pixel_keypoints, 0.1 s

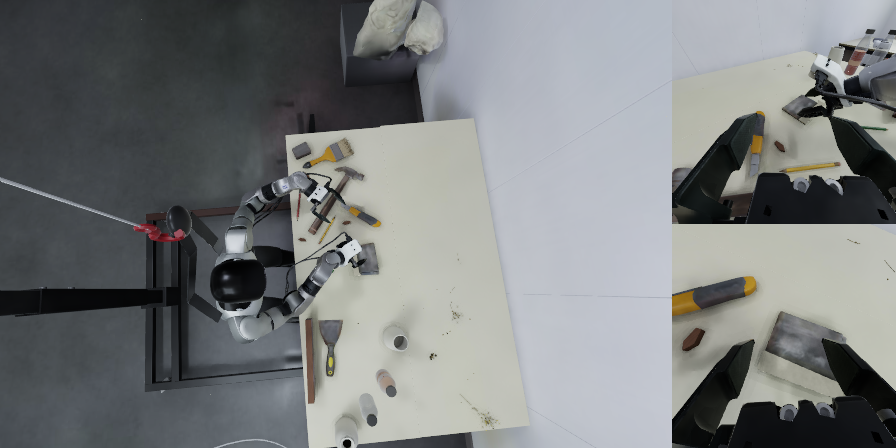R 86 102 1312, 70 -17 70, 48 83 -28, 72. L 0 -41 1235, 77 63 13, -61 78 -15, 80. Camera 1360, 1 -19 -98

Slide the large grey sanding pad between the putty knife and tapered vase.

R501551522517528519528555522 L473449503490498504508462507
